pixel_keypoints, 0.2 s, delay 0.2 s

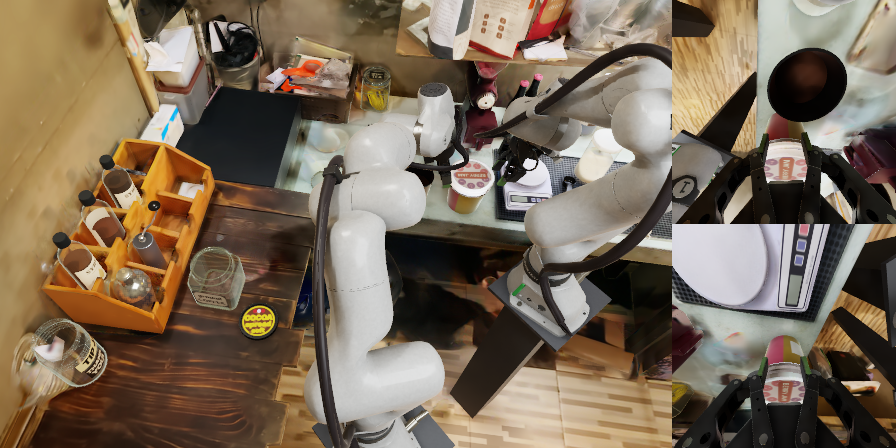R 486 -145 1487, -26 57 78, 5 81 -58, 50. L 323 -139 1485, 25 56 79, -5 -81 58, 50. Camera 1253, 0 -58 -82

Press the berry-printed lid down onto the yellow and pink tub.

R685377487658404488664434484 L609380484610407487615437483
